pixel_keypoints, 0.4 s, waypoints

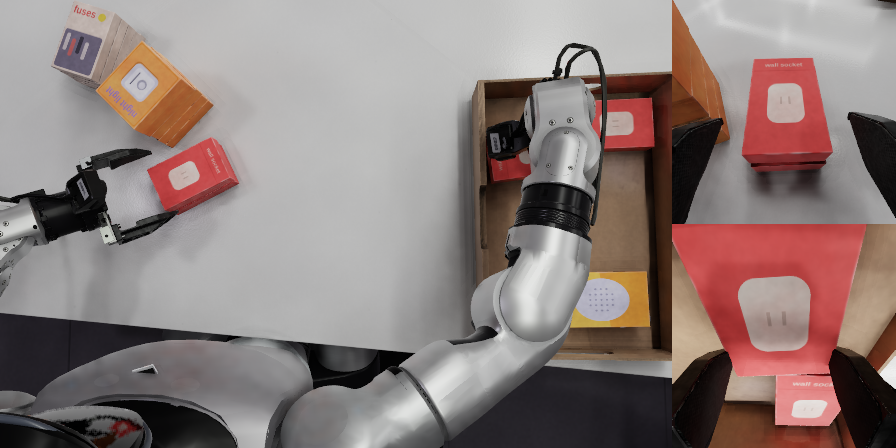R 261 -90 693, 34 7 94, -6 -99 9, 53. L -220 -48 717, 86 -34 39, 41 90 -12, 77. Camera 740, -13 -7 -99

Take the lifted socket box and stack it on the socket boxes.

R729344453727421462723343460 L215446351348459384313326355
